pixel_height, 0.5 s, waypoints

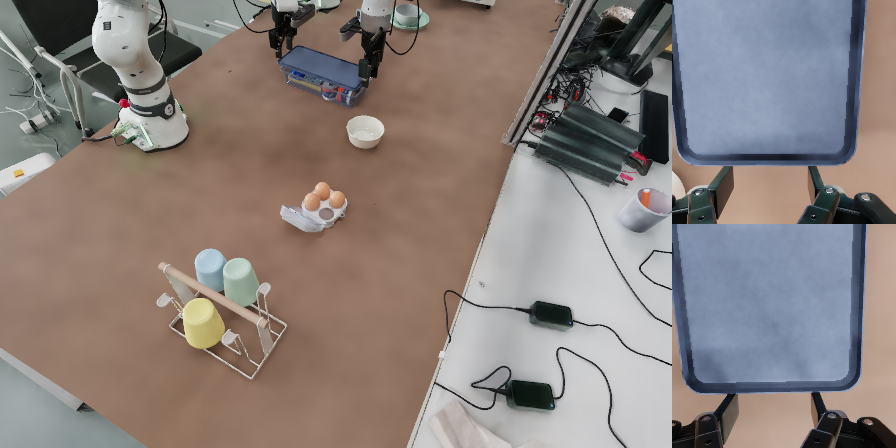R -154 760 1307, -3 100 0, -48 -2 -88, 65. L 145 756 1149, 2 100 -4, 46 3 89, 65. Camera 848, 3 81 59, 100 -4 0

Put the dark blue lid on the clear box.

R291055086500502497500 L359089053505503503499
